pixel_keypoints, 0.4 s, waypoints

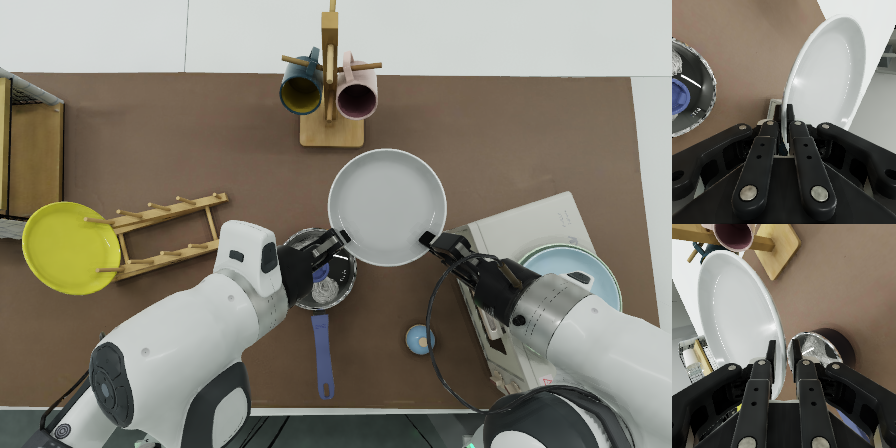R 146 29 564, -51 -40 76, 52 56 65, 17. L 8 25 561, 57 -32 76, 58 -50 -64, 7. Camera 864, 1 -12 -99

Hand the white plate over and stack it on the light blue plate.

R659589500592523510596534490 L453572501509518503501529498
